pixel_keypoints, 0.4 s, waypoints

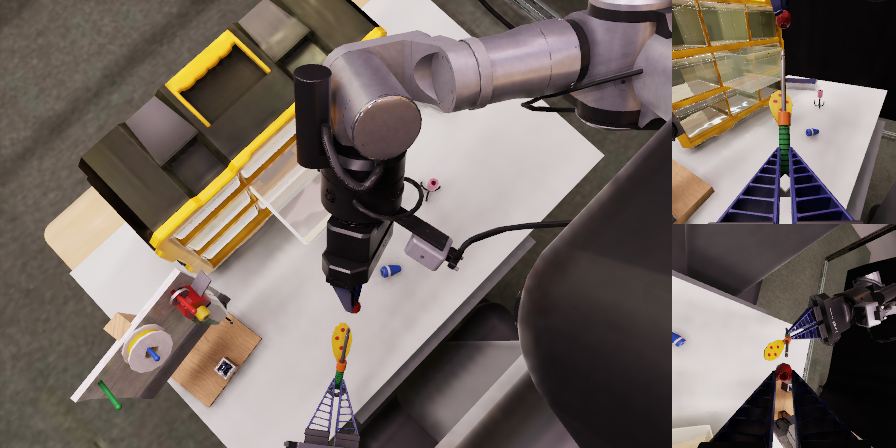R 22 97 755, 5 78 63, -38 59 -71, 17. L 3 228 850, 12 -95 30, 99 13 2, 11. Camera 1016, 0 -19 -98

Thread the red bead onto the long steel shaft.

R512526529518628512513644528 L492868501510743501496740501
